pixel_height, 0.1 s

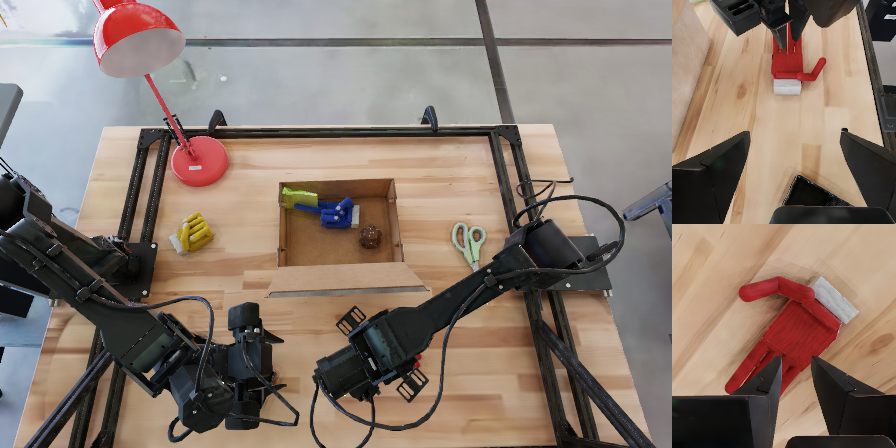R 88 762 63, 3 100 0, -69 2 72, 22. L -92 698 45, 69 72 7, 8 1 -100, 66. Camera 834, 1 92 40, 100 -1 0

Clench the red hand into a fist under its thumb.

R378355072501500502499 L278363136500500500501
